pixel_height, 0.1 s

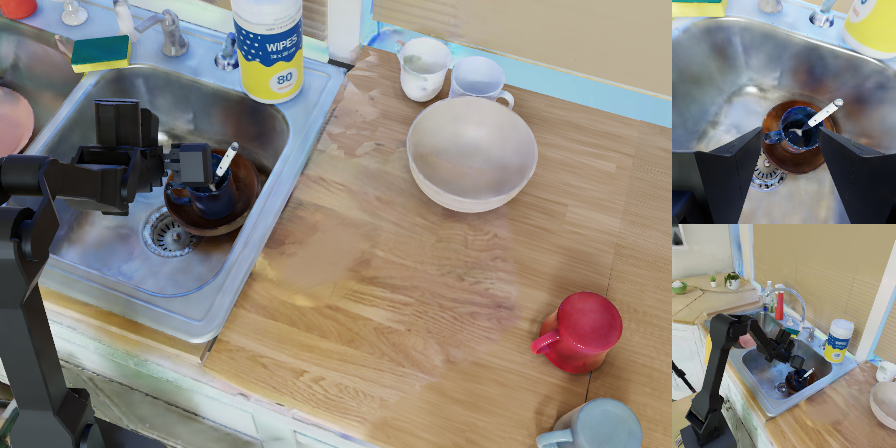R -269 872 629, 10 71 70, 100 -8 -5, 50. Camera 898, 0 86 50, 100 0 0

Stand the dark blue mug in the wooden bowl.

R164159027499500500501
